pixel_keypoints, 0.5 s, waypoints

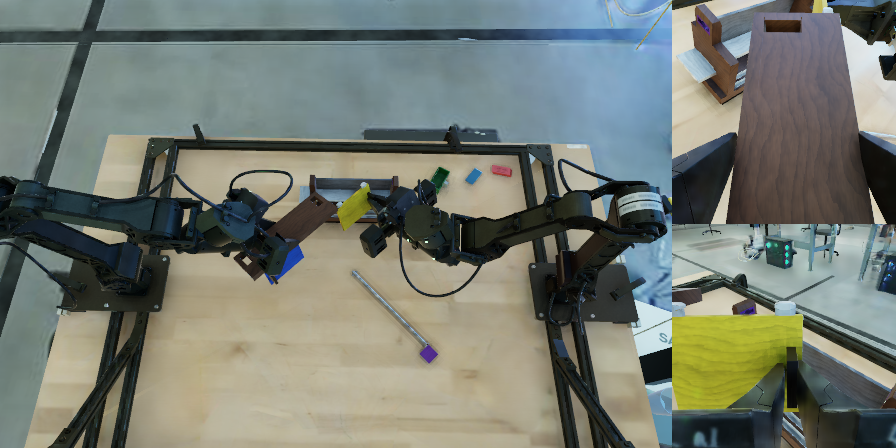R 79 -46 986, -63 -49 60, 74 -62 28, 6. L -105 22 922, 68 0 73, 64 48 -60, 70. Camera 1023, 0 -42 -91

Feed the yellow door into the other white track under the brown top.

R576516493530476495537468493 L393519500457532505435503496
